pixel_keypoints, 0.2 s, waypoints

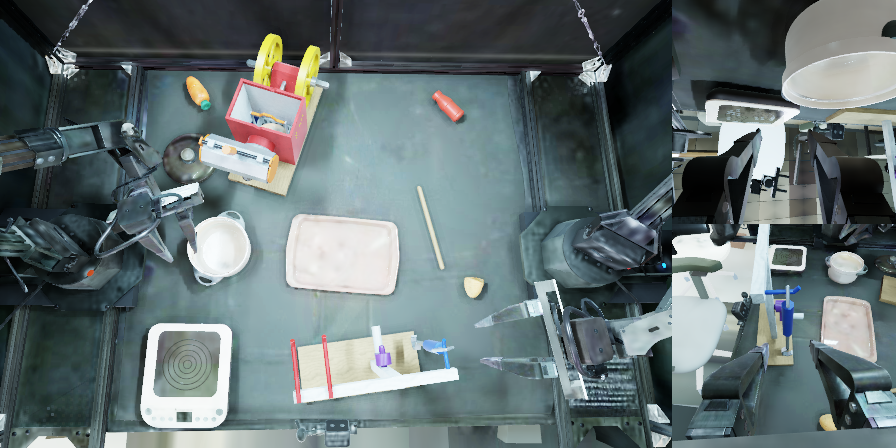R 214 169 602, -89 22 40, -14 -97 21, 41. L -273 49 743, 26 87 43, 94 -33 11, 36. Camera 850, 4 -22 -97

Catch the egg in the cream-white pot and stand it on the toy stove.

R742662500653707501644646499 L316444509359530502331544502
